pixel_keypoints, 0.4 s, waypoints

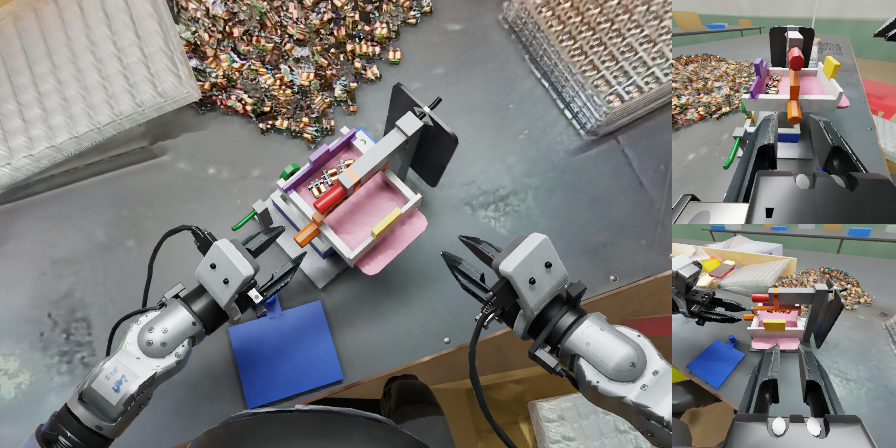R 125 28 554, -62 -53 58, 73 -65 20, 19. L -55 24 621, 71 -56 42, 68 71 -20, 34. Camera 718, 0 -28 -96

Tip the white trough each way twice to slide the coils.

R723653500607562500636520501 L380620516479551517446498518
